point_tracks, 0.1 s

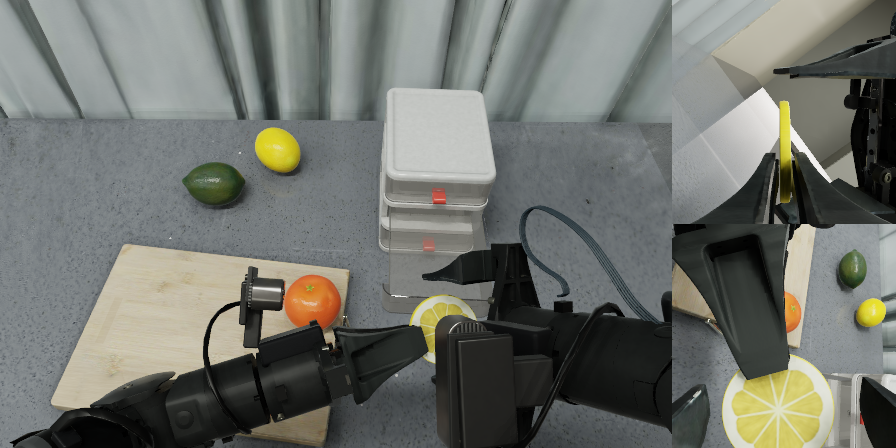R 89 85 462, -53 1 85, -5 -100 -2, 74. L 61 97 468, 95 -28 10, 9 -3 -99, 5. Camera 653, 0 -62 -78
0: (574.3, 355.0, 0.360)
1: (447.2, 385.0, 0.463)
2: (441.7, 270.4, 0.461)
10: (270.1, 385.1, 0.456)
11: (413.6, 343.2, 0.456)
12: (406.8, 338.0, 0.481)

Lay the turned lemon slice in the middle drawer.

0: (573.4, 358.3, 0.361)
1: (447.1, 389.3, 0.464)
2: (441.1, 273.8, 0.463)
10: (270.1, 385.0, 0.456)
11: (412.9, 342.3, 0.458)
12: (407.3, 338.0, 0.478)
